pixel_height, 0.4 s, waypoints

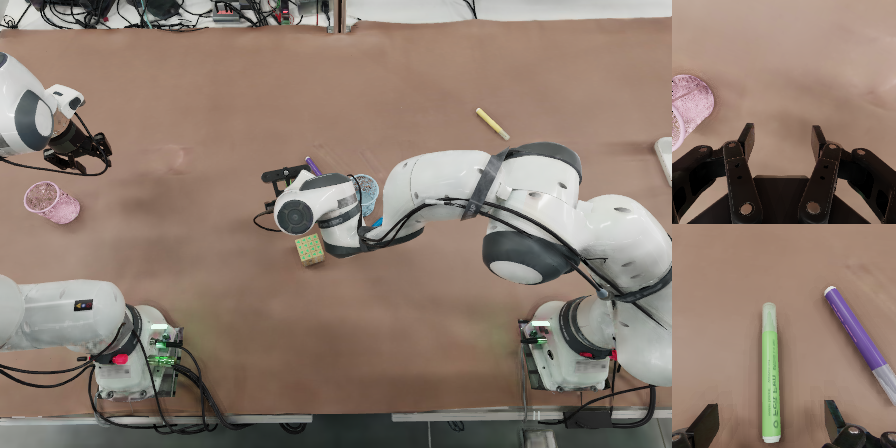R -126 1018 450, -12 87 48, 97 0 24, 85. L -622 905 494, 0 100 -6, 92 2 39, 56. Camera 1038, -1 94 35, 100 1 0

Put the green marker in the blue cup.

R293200018500500500501 L046184138506503501501
